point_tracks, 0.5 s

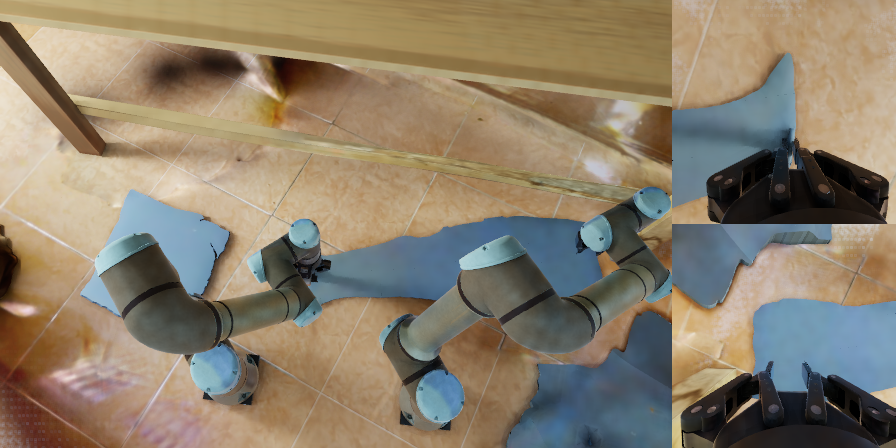R 724 73 1415, 0 40 92, -100 -9 3, 48. L -80 143 1513, -1 39 92, -99 -11 4, 11. Camera 1471, 0 -39 -92
0: (610.8, 233.4, 1.305)
1: (601.3, 250.5, 1.414)
2: (577.1, 248.4, 1.416)
10: (308.1, 257.9, 1.402)
11: (304.9, 270.3, 1.513)
12: (315.0, 271.4, 1.512)

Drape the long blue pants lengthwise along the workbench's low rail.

0: (610.7, 233.5, 1.305)
1: (601.2, 250.5, 1.414)
2: (577.2, 248.4, 1.416)
10: (279.6, 258.6, 1.400)
11: (280.3, 271.2, 1.511)
12: (286.8, 271.9, 1.510)
